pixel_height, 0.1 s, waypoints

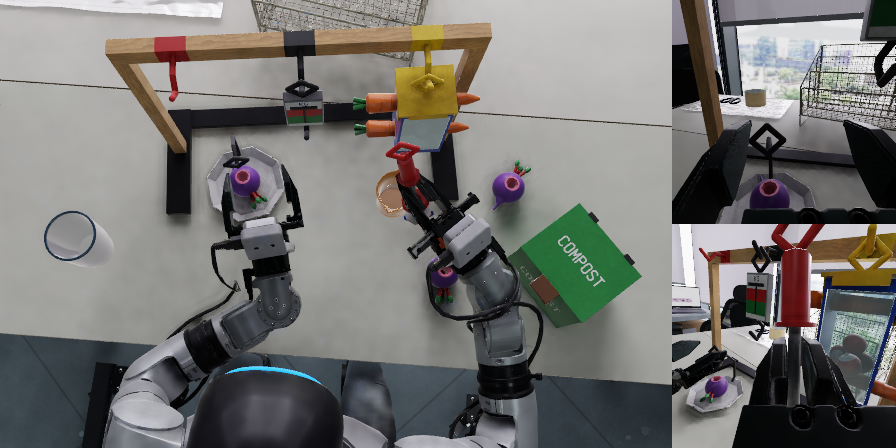R 86 719 239, -62 -24 75, 78 -8 62, 8. L -106 791 265, -18 -18 97, 98 -1 18, 66. Camera 927, 0 97 25, 100 0 0

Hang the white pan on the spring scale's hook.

R407179209500500500492 L247184106498494501501
